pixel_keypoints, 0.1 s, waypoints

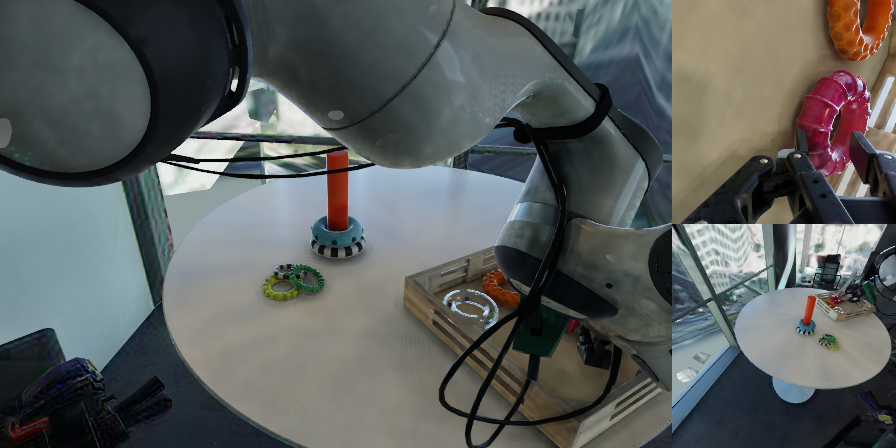R 350 131 633, 26 29 92, 25 -94 23, 37. Camera 458, 0 -88 -48

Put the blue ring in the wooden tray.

R782558419751622432756554435
